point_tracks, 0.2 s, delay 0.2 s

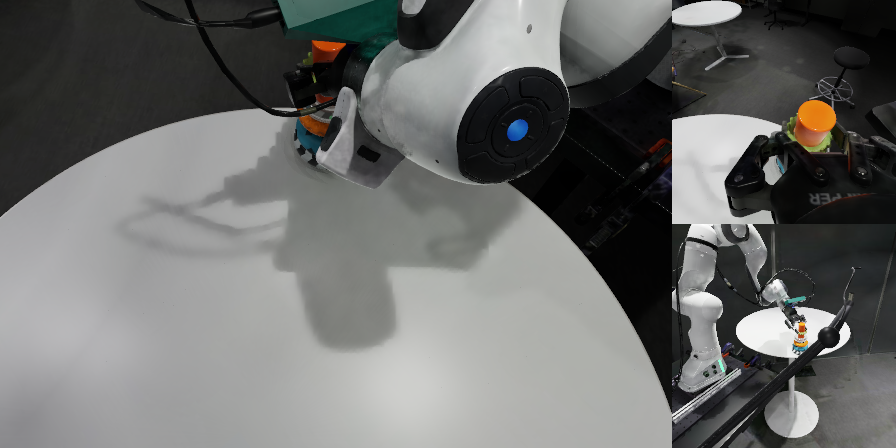R -8 -189 566, -32 -40 86, 92 -36 17, 65. Camera 573, 1 -44 -90
0: (367.0, 78.2, 0.463)
1: (295.3, 74.8, 0.558)
2: (361.6, 53.4, 0.573)

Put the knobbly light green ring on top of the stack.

0: (366.5, 91.5, 0.479)
1: (311.9, 82.3, 0.578)
2: (345.8, 71.9, 0.587)
